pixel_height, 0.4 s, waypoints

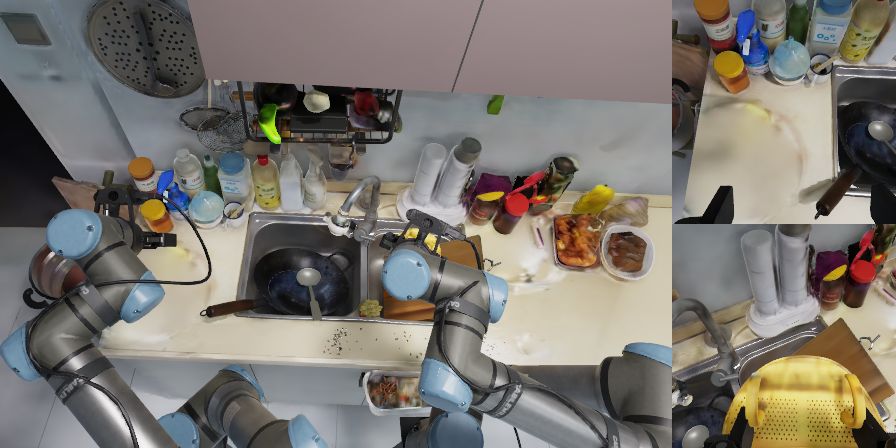R 217 880 483, 28 75 59, 89 2 -45, 68. L -366 888 489, 2 88 47, 100 -3 2, 88. Camera 1314, 4 85 52, 100 -4 0

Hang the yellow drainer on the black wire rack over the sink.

R372216545503465497460
